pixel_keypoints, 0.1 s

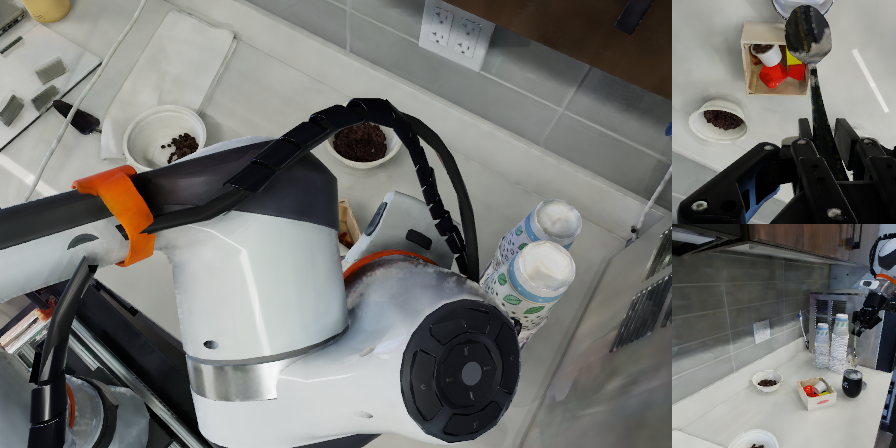R 0 56 581, -18 -4 98, -94 32 -16, 20. Camera 852, 0 -45 -89

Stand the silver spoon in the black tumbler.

R521611548506583536490592542
